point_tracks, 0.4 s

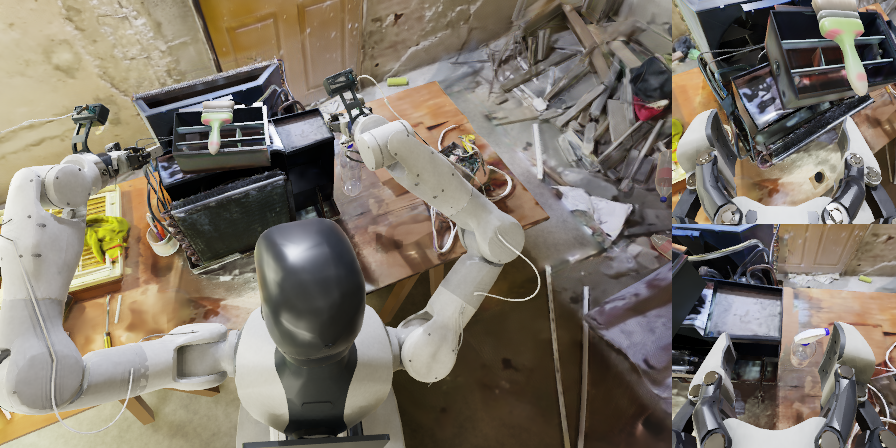R 9 -280 991, -38 -51 77, 89 -41 17, 79. L -439 -166 911, 23 -43 87, 96 -4 -28, 97. Camera 1226, -1 -49 -87
0: (360.6, 126.4, 0.899)
1: (321.8, 118.3, 0.983)
2: (357.4, 103.7, 1.000)
10: (103.8, 167.2, 0.806)
11: (164.4, 148.7, 0.895)
12: (121.9, 153.6, 0.927)

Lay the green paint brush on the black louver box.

0: (360.6, 126.4, 0.899)
1: (321.5, 118.4, 0.983)
2: (357.6, 103.6, 1.000)
10: (80.2, 196.6, 0.816)
11: (140.5, 169.4, 0.896)
12: (100.1, 174.7, 0.932)
